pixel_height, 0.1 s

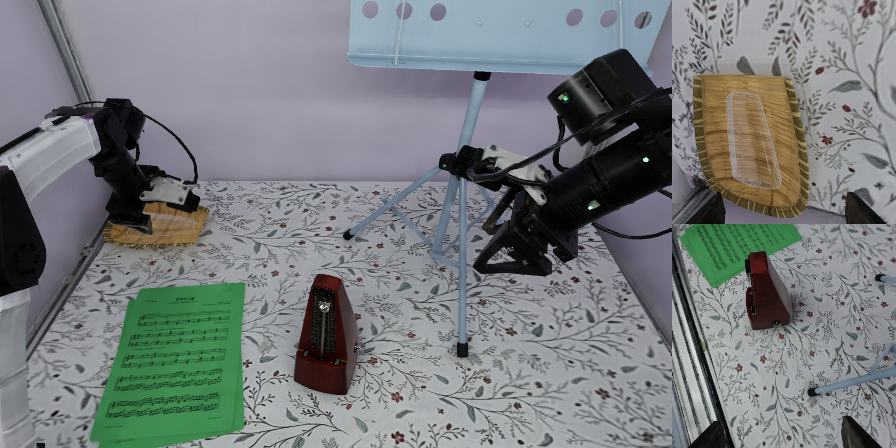R 179 359 383, -56 80 23, 39 1 92, 69. L -360 545 670, 4 95 31, -12 31 -94, 69. Camera 671, 0 65 76, 100 1 0

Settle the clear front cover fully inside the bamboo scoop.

R490244311500500500501 L152212130501500500499
